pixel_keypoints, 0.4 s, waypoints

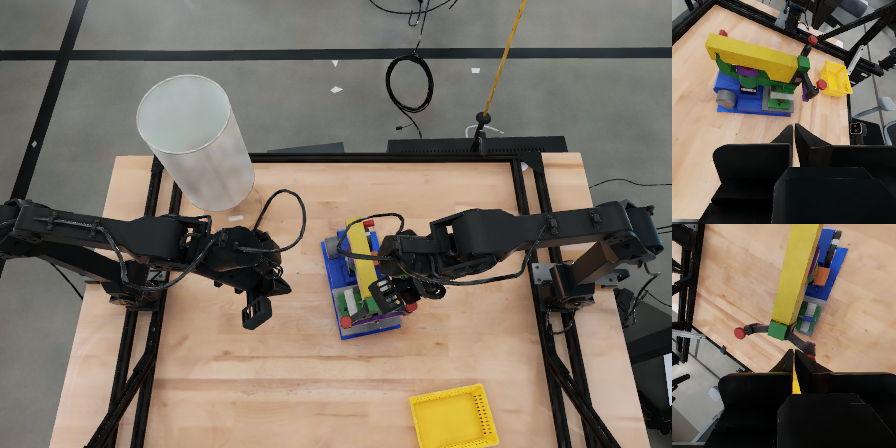R 118 124 837, -30 44 85, 83 -32 46, 0. L -93 118 850, 68 37 64, 18 75 -63, 0. Camera 1049, -1 -40 -92

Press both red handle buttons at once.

R602570498564610495572601497 L427577470476619480476603478
